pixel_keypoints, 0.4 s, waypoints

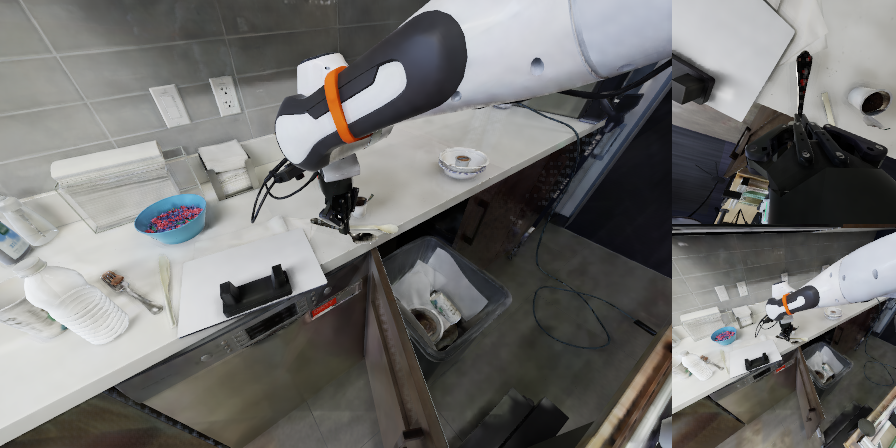R 20 10 595, 14 79 60, 55 -57 61, 8. Camera 451, -5 -76 -65

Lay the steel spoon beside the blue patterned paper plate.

R519407507524478514525470510
